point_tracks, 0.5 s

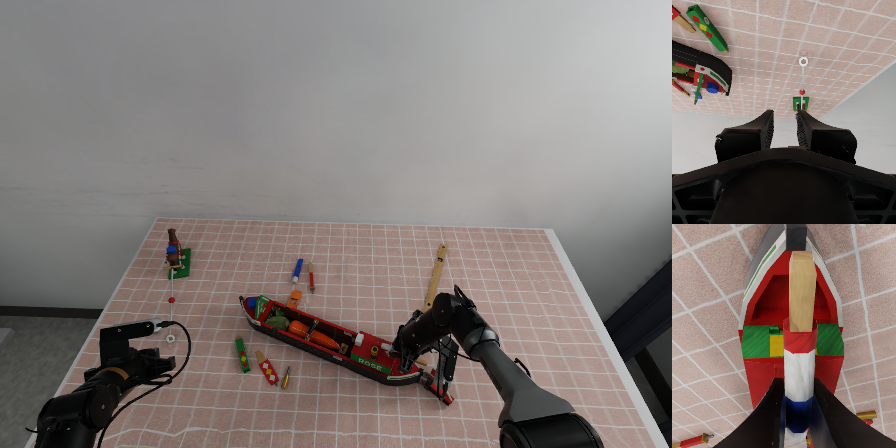R 137 288 808, -35 58 74, -38 63 -67, 11. L -368 257 696, -10 3 99, -99 12 -10, 23. Camera 890, 0 -70 -71
0: (424.3, 332.2, 0.719)
1: (398.0, 345.0, 0.818)
2: (394.4, 357.0, 0.797)
10: (116.4, 380.5, 0.577)
11: (136.7, 357.0, 0.694)
12: (159.4, 353.6, 0.698)

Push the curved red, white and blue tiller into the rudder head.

0: (427.8, 338.0, 0.710)
1: (400.7, 350.8, 0.808)
2: (397.6, 358.3, 0.795)
10: (116.4, 380.5, 0.577)
11: (136.4, 357.0, 0.694)
12: (159.6, 353.6, 0.698)
